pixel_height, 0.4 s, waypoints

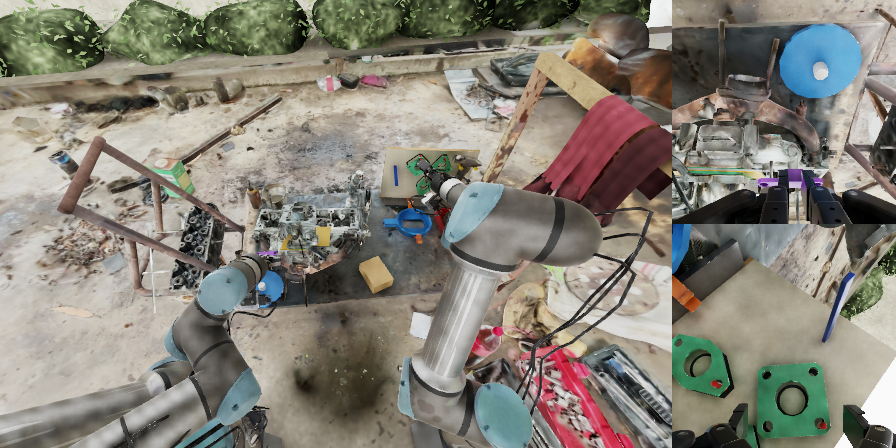R 312 704 828, -22 32 92, -65 -75 11, 79. L -219 689 442, -3 72 69, -100 1 -5, 14. Camera 924, -1 77 63, 100 2 0

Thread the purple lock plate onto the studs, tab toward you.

R424170220500500500499 L272258246499503499486
